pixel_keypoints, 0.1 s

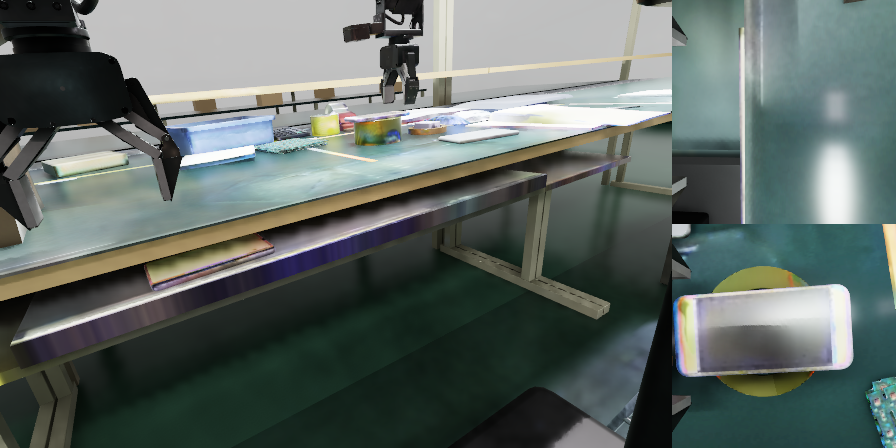R 145 -281 839, 5 93 36, -38 -31 87, 83. L -195 -9 307, 9 93 35, 86 -25 44, 90. Camera 126, -9 -93 -35

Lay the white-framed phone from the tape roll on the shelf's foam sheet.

R559237498571323502549321495 L223254501
